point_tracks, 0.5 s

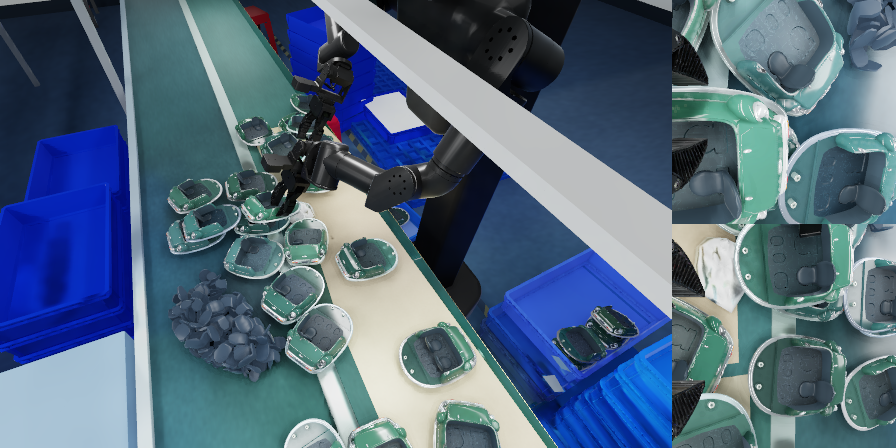R -107 -281 1230, -47 72 51, -39 -69 61, 63. L -186 -51 1152, -49 65 57, -43 -76 49, 41. Camera 952, 0 -66 -75
0: (320.5, 111.1, 1.168)
1: (309.0, 148.7, 1.204)
2: (300.9, 135.4, 1.255)
10: (294.0, 181.3, 1.083)
11: (274.8, 201.3, 1.167)
12: (281.6, 215.4, 1.137)

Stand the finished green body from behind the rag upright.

0: (320.4, 111.1, 1.168)
1: (309.0, 148.8, 1.204)
2: (300.9, 135.4, 1.255)
10: (294.1, 186.7, 1.093)
11: (277.2, 210.9, 1.166)
12: (279.3, 215.5, 1.156)
